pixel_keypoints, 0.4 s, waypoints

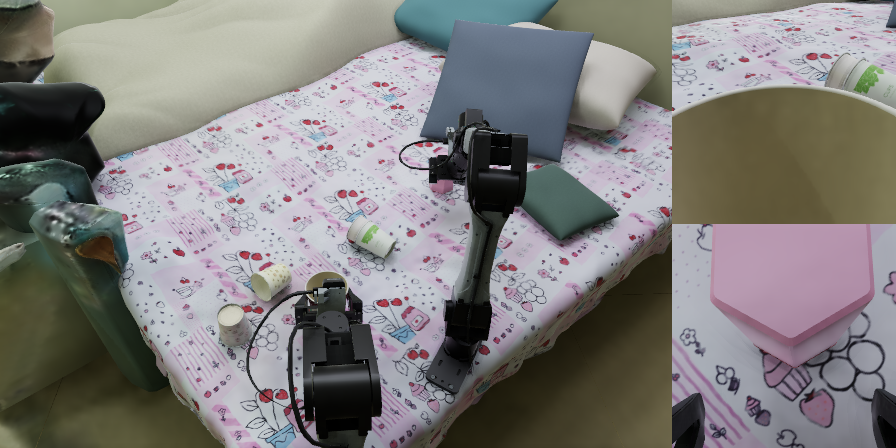R 295 -116 1292, -9 27 96, 100 4 8, 84. L -19 149 1023, -8 -59 81, 100 -5 6, 88. Camera 901, 0 -70 -71

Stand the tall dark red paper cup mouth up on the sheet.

R620387527587416525628418523 L495670499519602499464607499
